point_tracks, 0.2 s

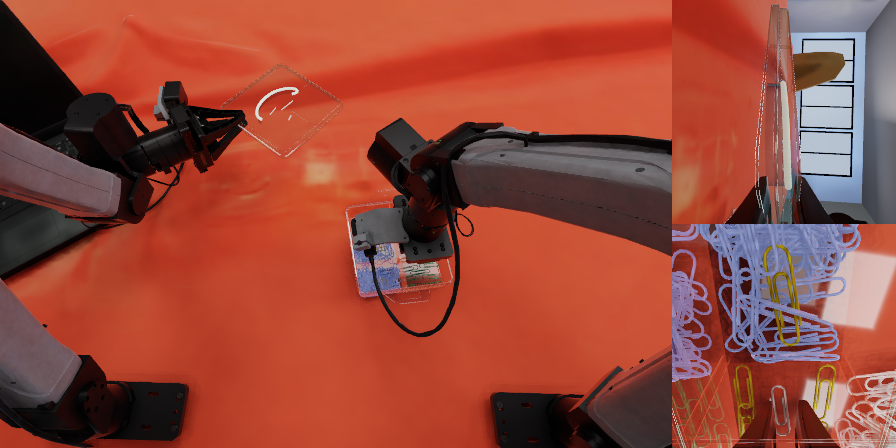R 125 36 580, 2 40 91, -13 -91 40, 13. L -159 -166 566, 85 -45 29, 6 -45 -89, 14. Camera 565, -1 -40 -92
0: (427.6, 214.6, 0.470)
1: (414.2, 255.4, 0.573)
2: (409.9, 236.7, 0.587)
10: (162.9, 149.4, 0.531)
11: (234.7, 112.7, 0.551)
12: (238.7, 127.6, 0.581)

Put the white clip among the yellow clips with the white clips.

0: (428.4, 213.3, 0.468)
1: (415.3, 256.0, 0.569)
2: (410.9, 237.0, 0.583)
10: (162.9, 149.3, 0.531)
11: (235.1, 113.8, 0.553)
12: (238.4, 126.3, 0.578)
